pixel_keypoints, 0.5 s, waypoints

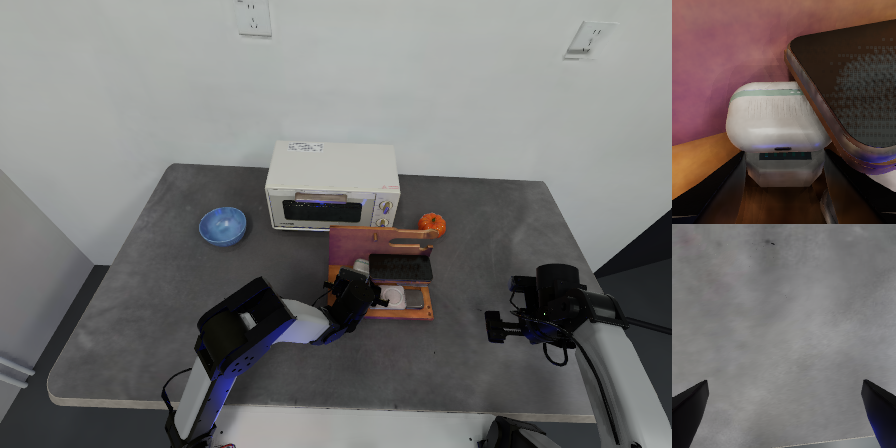R 381 233 697, 8 44 89, 99 4 -10, 87. L 70 147 889, 29 -36 89, 94 28 -19, 44. Camera 812, 3 -64 -77

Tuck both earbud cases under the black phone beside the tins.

R706650500651662500707667499 L527621503540585508532582498
